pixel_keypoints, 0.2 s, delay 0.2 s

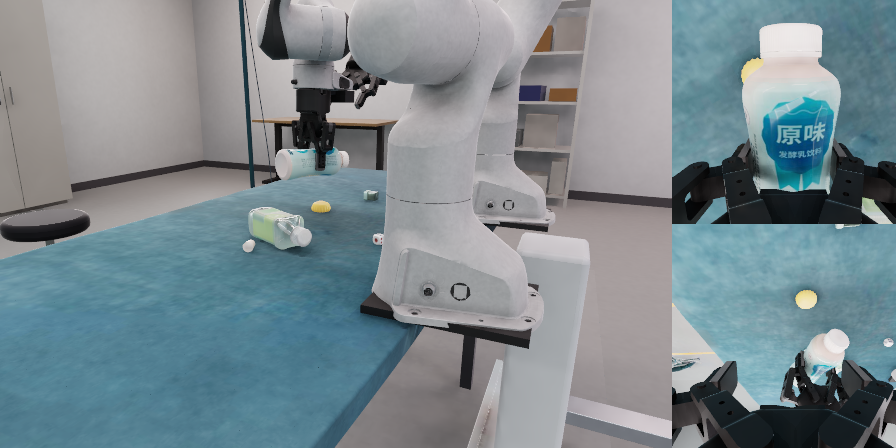R 16 -306 1193, -39 87 -28, 83 20 -52, 85. L -53 -137 1036, -3 97 24, 60 21 -77, 54. Camera 276, 0 -96 -27

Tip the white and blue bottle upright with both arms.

R521293535485333520517337518 L468309558473390575463388543
